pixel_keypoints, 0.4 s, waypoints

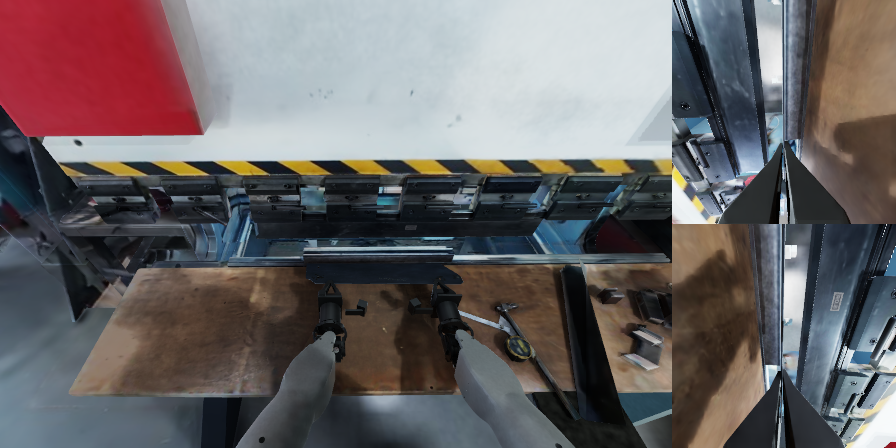R 310 179 916, 1 -62 79, 0 -79 -62, 3. L -16 182 913, 0 -61 79, 0 79 61, 3. Base. Camera 831, 0 -72 -70

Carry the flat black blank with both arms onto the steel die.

R612631504601582498602578504 L495634503496585498496581503 B499500500
